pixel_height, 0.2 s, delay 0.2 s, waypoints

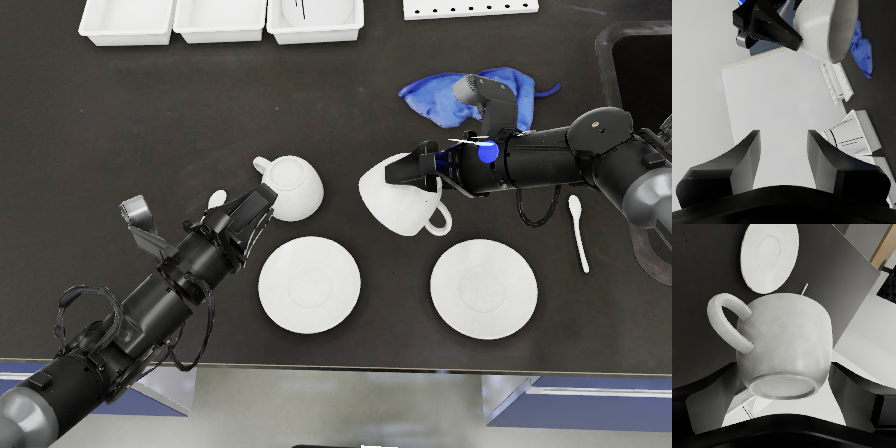R 52 646 372, -79 58 23, -62 -72 -31, 86. L -121 570 300, 63 6 78, -25 96 13, 41. Camera 853, -7 90 43, 100 7 0

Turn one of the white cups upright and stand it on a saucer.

R366192285454517539460 L264225312491518456499
